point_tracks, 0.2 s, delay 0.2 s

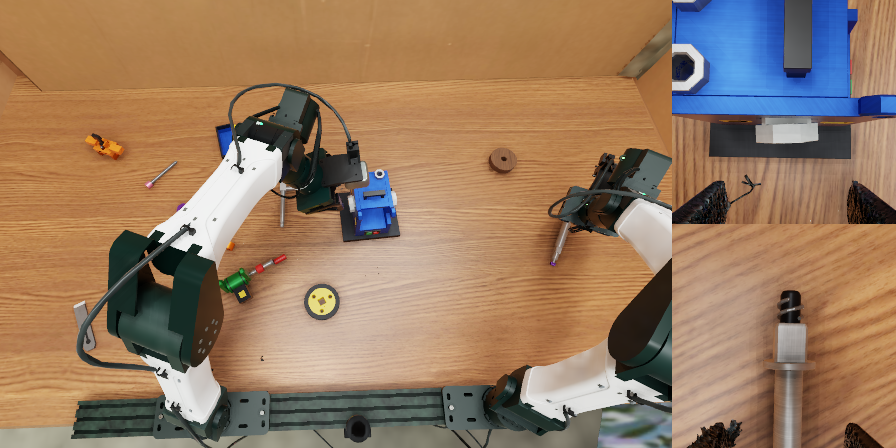R 499 -28 776, 30 -5 95, 89 36 -26, 38. L 0 -54 722, 50 26 83, 11 93 -36, 43. Camera 785, 1 -37 -93
0: (602.4, 211.2, 0.662)
1: (565.5, 205.4, 0.784)
2: (596.0, 215.5, 0.768)
10: (299.5, 172.1, 0.622)
11: (338.0, 210.9, 0.710)
12: (334.2, 180.8, 0.733)

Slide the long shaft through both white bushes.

0: (588.3, 229.3, 0.669)
1: (558.1, 217.9, 0.789)
2: (588.6, 228.2, 0.772)
10: (299.6, 172.0, 0.623)
11: (338.1, 211.1, 0.710)
12: (334.3, 180.7, 0.733)
